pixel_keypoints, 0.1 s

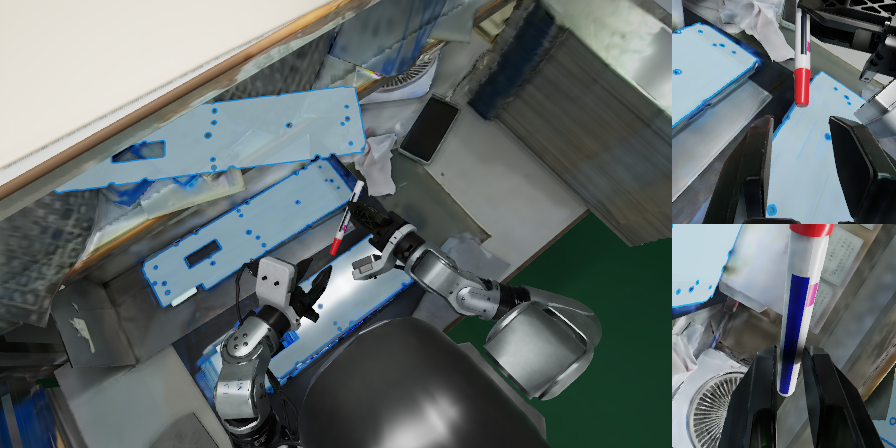R 32 -30 623, -68 -57 46, -46 -17 -87, 12. L -28 69 596, 53 -59 61, 85 30 -44, 32. Camera 718, 0 -33 -94

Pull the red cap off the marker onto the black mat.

R574538500522475492516471508 L436646502498572501469553504
